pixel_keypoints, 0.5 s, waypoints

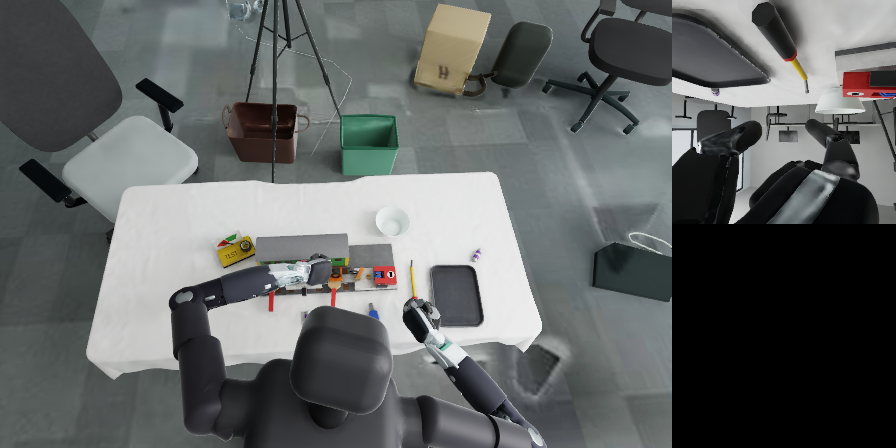R 245 234 1118, 25 -53 81, -96 -27 12, 39, tips 17 11 127, 21 79 147, 6 39 86, -11 34 83, -29 33 81. L -70 140 1142, -11 -12 99, 99 1 11, 17, tips -35 14 128, -32 64 144, -11 34 85, 6 36 82, 22 39 80. Camera 1197, 2 -46 -89

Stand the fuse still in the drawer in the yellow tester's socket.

R580665500594624500571613501t500500500i500500500 L451582429460561434454566440t500499500i500500500r500500500
